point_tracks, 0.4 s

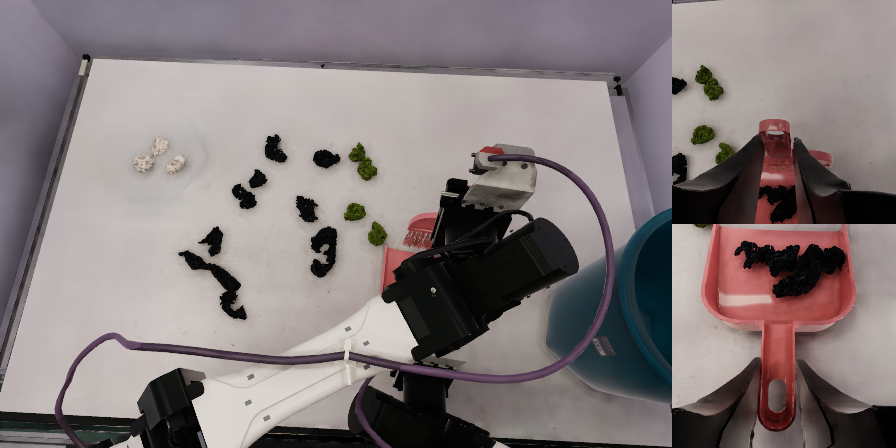R 132 186 690, 15 -65 75, 98 17 -6, 25. L 170 -29 587, 18 -71 68, 98 16 -10, 21. Camera 763, 1 -34 -94
0: (417.4, 412.7, 0.601)
1: (404.2, 337.3, 0.692)
2: (432.3, 342.4, 0.689)
10: (462.8, 272.2, 0.505)
11: (476.1, 205.4, 0.585)
12: (445.6, 200.8, 0.589)

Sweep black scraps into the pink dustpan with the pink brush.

0: (419.7, 419.9, 0.583)
1: (416.0, 339.1, 0.665)
2: (428.9, 341.6, 0.664)
10: (466.7, 248.9, 0.511)
11: (471.4, 183.2, 0.590)
12: (456.8, 180.7, 0.592)
